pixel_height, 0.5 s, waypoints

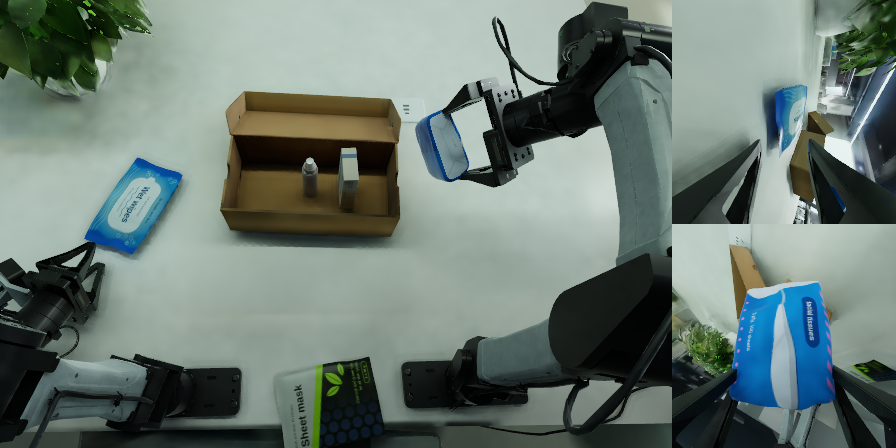R 192 476 321, -59 79 19, 34 45 -82, 87. L -372 658 197, 21 40 89, 9 -92 39, 50. Camera 699, 5 92 38, 100 -5 0

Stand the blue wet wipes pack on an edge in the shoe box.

R428130240460526522495 L093260040502500498501
